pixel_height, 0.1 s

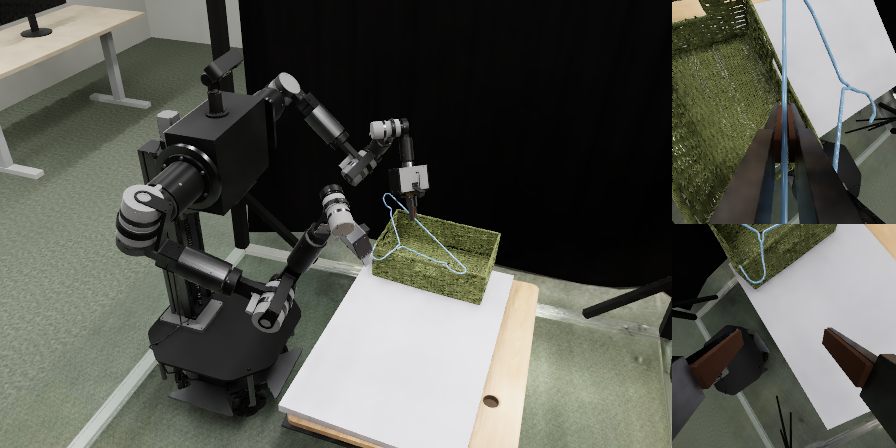R 60 1002 1320, 24 89 39, 57 19 -80, 73. L 252 1074 1609, 11 87 -48, -76 -24 -61, 4. Base. Camera 1326, 0 56 83, 100 0 0

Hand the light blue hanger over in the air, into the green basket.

R357253324500500500501 L430203247511491496496 B500500502
